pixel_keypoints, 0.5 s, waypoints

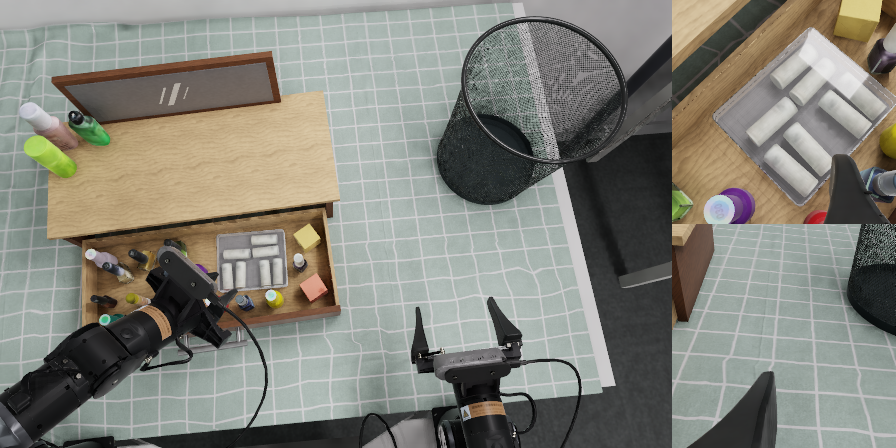R 175 128 690, -9 -81 58, 99 -15 -5, 100. L -172 95 701, 39 -23 89, 76 63 -17, 32. Camera 842, 1 -28 -96

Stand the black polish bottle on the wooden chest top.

L411591581464576571444545571
